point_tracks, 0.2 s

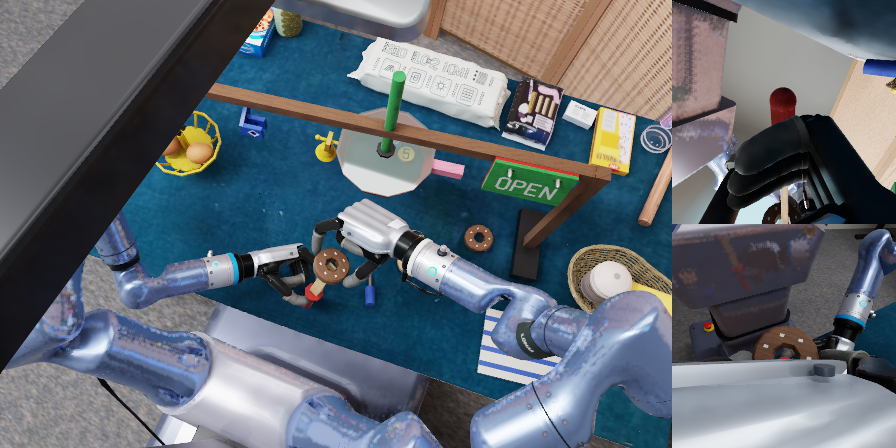R -2 65 863, -61 66 45, -67 -73 16, 58, tips -23 68 137, -29 144 136, -29 83 76, -47 87 73, -63 88 64. L -44 132 999, 69 65 -31, 71 -52 47, 18, tips 32 88 132, 37 126 130, 36 85 76, 53 87 71, 70 91 66. Camera 1083, 0 -35 -94
0: (382.8, 214.8, 0.809)
1: (350.9, 282.7, 0.857)
2: (318.3, 246.6, 0.869)
3: (-0.023, 0.068, 0.137)
4: (-0.029, 0.144, 0.136)
5: (-0.029, 0.083, 0.076)
6: (-0.047, 0.087, 0.073)
7: (-0.063, 0.088, 0.064)
10: (270.0, 252.2, 1.036)
11: (319.7, 289.5, 1.008)
12: (304.7, 301.6, 0.990)
13: (0.032, 0.088, 0.132)
14: (0.037, 0.126, 0.130)
15: (0.036, 0.085, 0.076)
16: (0.053, 0.087, 0.071)
17: (0.070, 0.091, 0.066)

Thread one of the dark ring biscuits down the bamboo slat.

0: (382.3, 216.6, 0.814)
1: (341.0, 273.3, 0.866)
2: (327.6, 258.4, 0.871)
4: (-0.029, 0.143, 0.136)
10: (269.8, 252.3, 1.037)
11: (316.1, 292.4, 1.004)
12: (308.1, 298.8, 0.994)
14: (0.037, 0.127, 0.130)
